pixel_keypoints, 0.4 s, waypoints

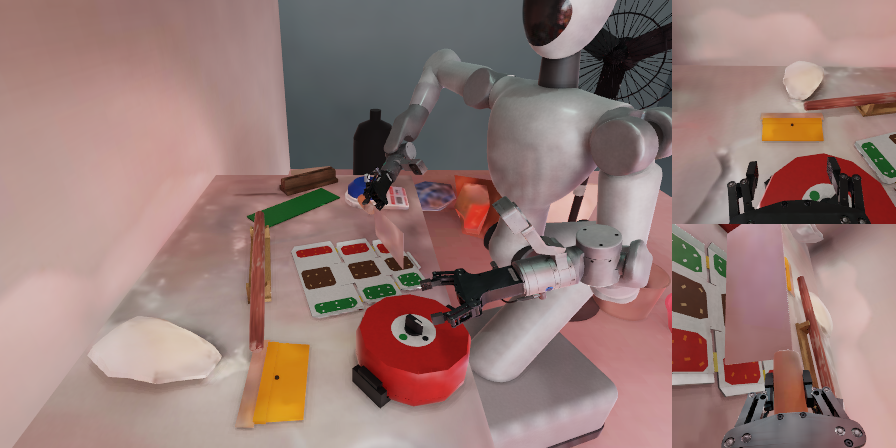R 99 -55 1146, -43 68 -59, -55 -72 -43, 28. L 160 124 645, -95 28 13, -4 -54 84, 70. Camera 646, -1 -86 -51

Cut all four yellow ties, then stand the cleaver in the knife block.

R548439503534481497532472507
